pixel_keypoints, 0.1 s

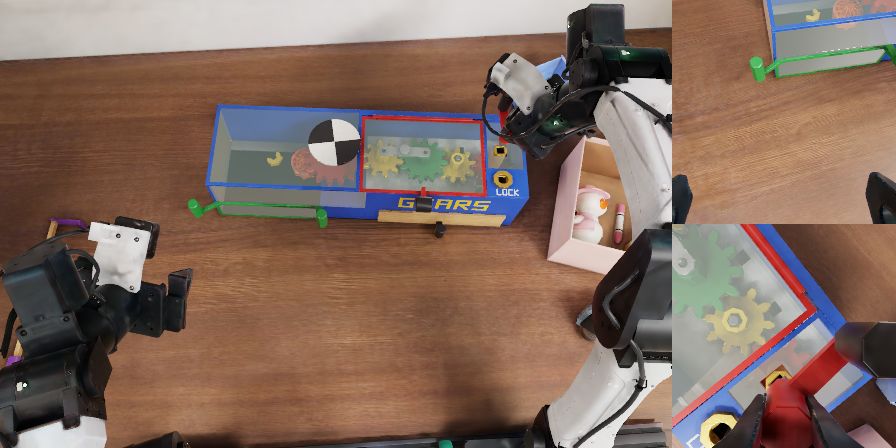R 258 -137 819, -26 7 96, 67 -71 23, 20. L -228 59 702, 16 -36 92, 98 18 -10, 85. Camera 885, -1 -37 -93

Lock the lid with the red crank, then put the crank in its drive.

R726336510667378510678360506 L269643500362582500279557500
